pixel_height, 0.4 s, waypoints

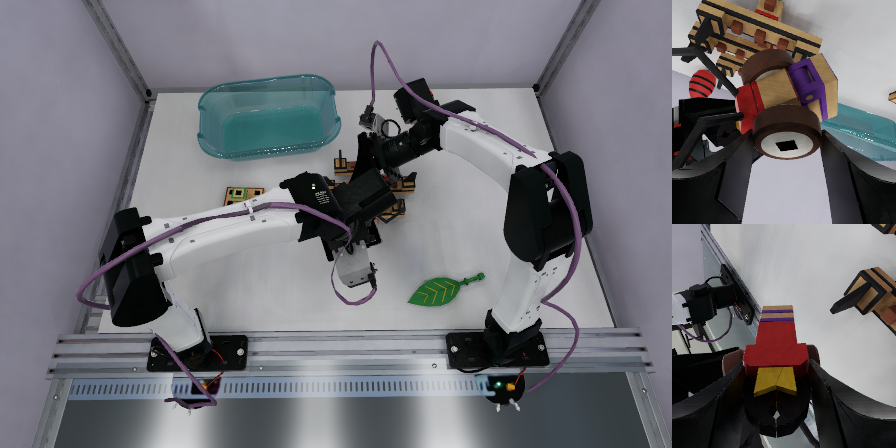R 35 700 459, -83 55 -11, 50 81 32, 44. L 13 686 401, 19 89 42, -93 30 -22, 52. Camera 872, -1 88 48, 100 1 0

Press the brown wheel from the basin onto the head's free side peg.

R354191190492496507486 L335214171494505492487
